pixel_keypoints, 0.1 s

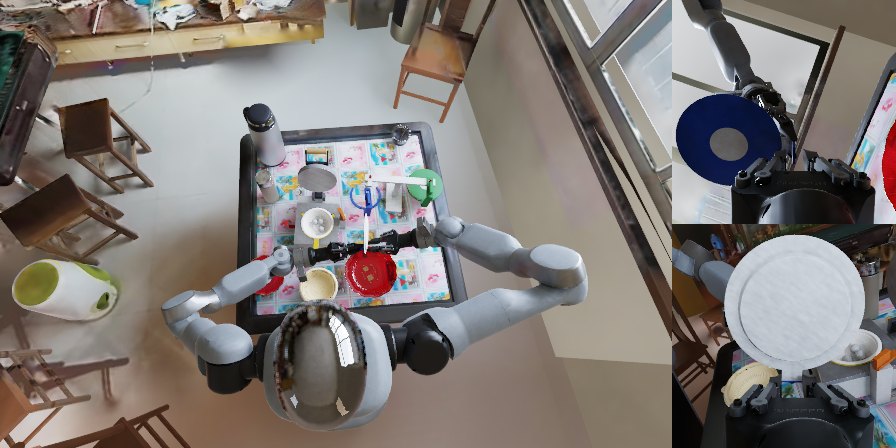R 110 82 1177, -88 18 44, 12 -80 58, 24. L 91 85 1183, 98 -18 -1, 12 61 79, 21. Camera 1361, 0 -34 -94

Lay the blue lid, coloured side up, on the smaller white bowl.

R562526500530537506531530494 L493544500525540504524529496
